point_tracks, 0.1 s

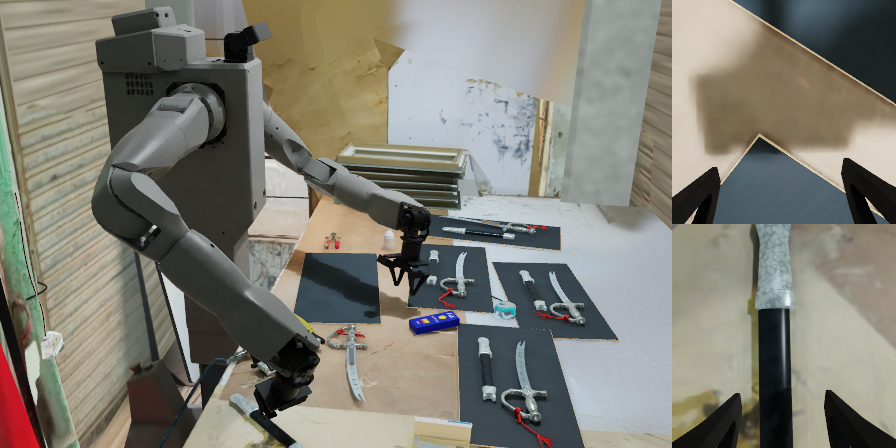R -134 399 1415, -31 68 67, 78 -22 59, 51. L 207 188 1972, -13 96 27, -49 -29 82, 77. Camera 914, 0 -94 -34
0: (288.1, 380.8, 1.335)
1: (259.5, 416.3, 1.394)
2: (287.0, 403.6, 1.435)
10: (411.4, 249.0, 1.940)
11: (395.9, 281.0, 2.012)
12: (414.8, 293.1, 1.932)

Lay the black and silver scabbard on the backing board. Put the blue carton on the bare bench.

0: (288.1, 380.7, 1.335)
1: (259.2, 416.4, 1.394)
2: (287.3, 403.4, 1.436)
10: (431.6, 262.3, 1.810)
11: (423.5, 293.8, 1.897)
12: (438.6, 309.1, 1.809)
